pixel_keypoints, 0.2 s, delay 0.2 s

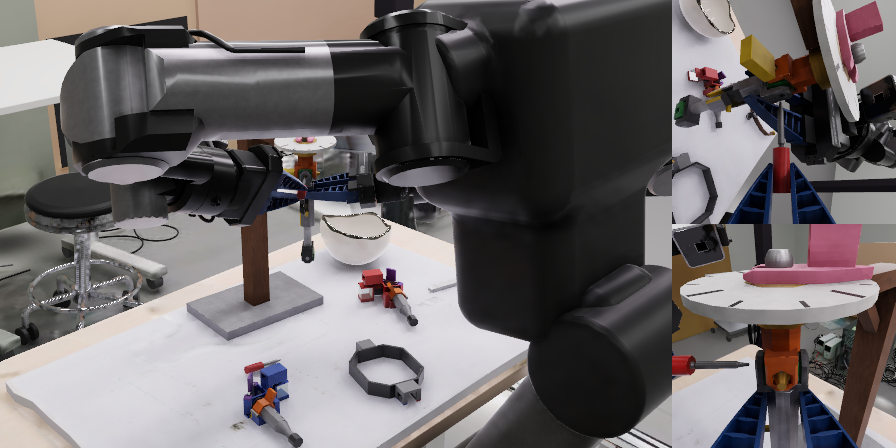R -42 -50 1388, -99 12 9, 3 -41 91, 22. L -53 -44 1301, 65 5 76, 49 -79 -37, 12. Camera 768, 0 -92 -40

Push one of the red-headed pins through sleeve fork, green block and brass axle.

R550436500472455507473447493 L403441502467443504460460500
